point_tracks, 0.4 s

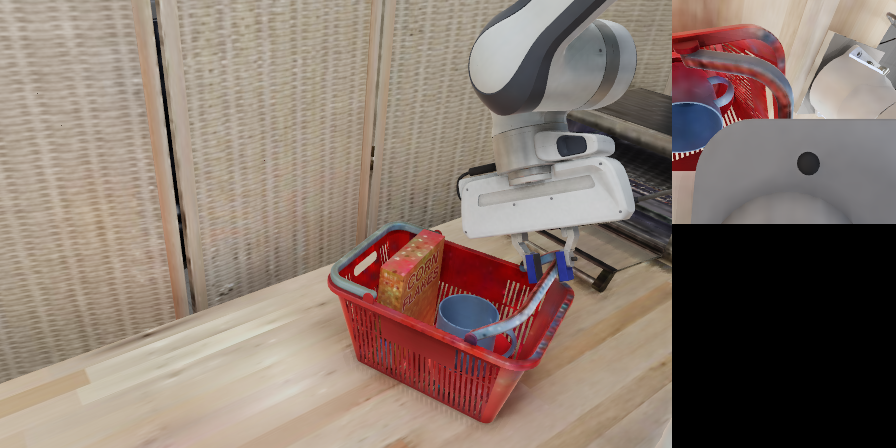R 258 58 686, 14 99 -5, 74 -13 -66, 25. Camera 570, 2 -87 -49
0: (534.9, 174.4, 0.691)
1: (532.0, 273.8, 0.700)
2: (568.6, 271.0, 0.671)

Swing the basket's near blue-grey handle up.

0: (564.1, 180.9, 0.673)
1: (532.9, 276.6, 0.701)
2: (572.0, 283.7, 0.674)
